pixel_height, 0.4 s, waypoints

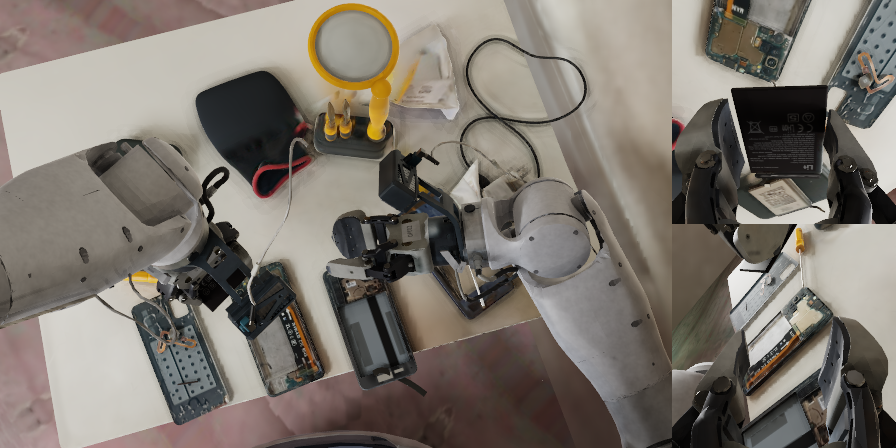R 0 997 219, -97 21 -7, 7 62 78, 50. L -140 999 189, 16 98 -12, -69 3 -72, 58. Camera 1084, 0 97 25, 100 0 0

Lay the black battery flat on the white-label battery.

R336254087500499500501 L157207079502454498487
